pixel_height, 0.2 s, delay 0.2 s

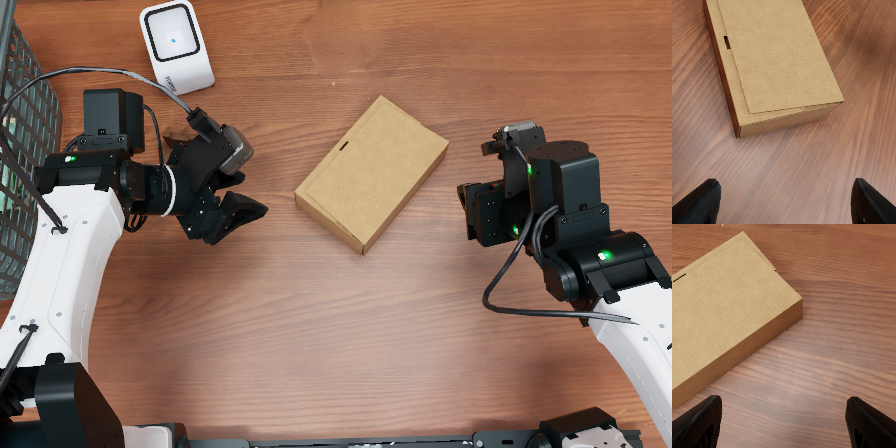R 188 728 296, -24 75 62, 96 9 26, 60. L -115 727 287, 71 67 23, 51 -26 -82, 59. Camera 901, 0 95 32, 100 0 0

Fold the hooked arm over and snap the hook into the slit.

done
